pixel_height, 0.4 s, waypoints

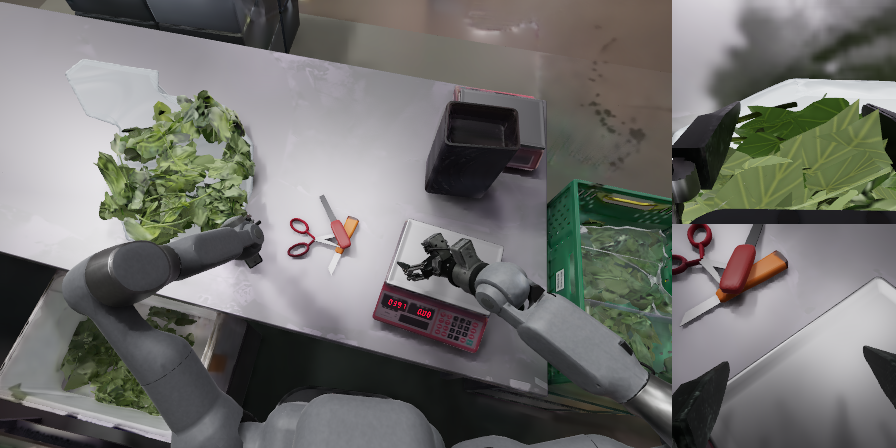R 201 915 355, -43 74 52, 78 1 62, 88. L -337 1049 497, -36 79 50, -81 0 -58, 79. Camera 1076, 0 90 44, 100 0 0

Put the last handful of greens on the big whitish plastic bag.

R428257161495508494501 L230225042501500500501
